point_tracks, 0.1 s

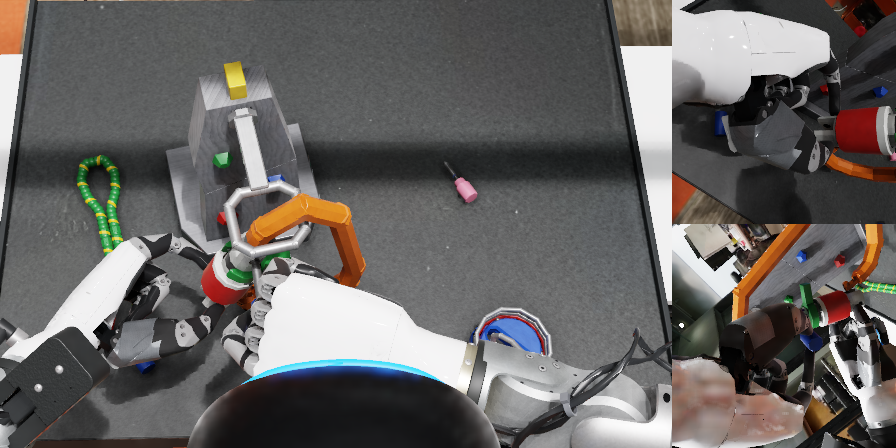R -52 66 696, -49 -24 84, -86 -2 -50, 14, tips 5 87 180, -5 118 177, -14 82 116, -32 84 115, -51 89 116. L -99 56 779, 91 -3 41, 22 88 -43, 29, tips -3 -80 182, -12 -125 180, -21 -81 116, -38 -83 114, -56 -87 113. Camera 861, 3 -42 -91
0: (345.4, 375.5, 0.595)
1: (285.0, 313.9, 0.705)
2: (243.7, 315.1, 0.688)
3: (0.005, 0.087, 0.180)
4: (-0.005, 0.118, 0.177)
5: (-0.014, 0.082, 0.116)
6: (-0.032, 0.084, 0.115)
7: (-0.051, 0.089, 0.116)
10: (65.2, 301.6, 0.730)
11: (220.4, 320.1, 0.769)
12: (210.6, 266.0, 0.790)
13: (-0.003, -0.080, 0.182)
14: (-0.012, -0.125, 0.180)
15: (-0.021, -0.081, 0.116)
16: (-0.038, -0.083, 0.114)
17: (-0.056, -0.087, 0.113)

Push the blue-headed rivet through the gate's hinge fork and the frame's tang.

0: (345.6, 375.0, 0.595)
1: (276.8, 313.9, 0.701)
2: (252.3, 314.6, 0.691)
3: (0.005, 0.086, 0.180)
10: (65.2, 301.5, 0.730)
11: (217.5, 303.7, 0.775)
12: (213.5, 281.6, 0.783)
14: (-0.012, -0.124, 0.180)
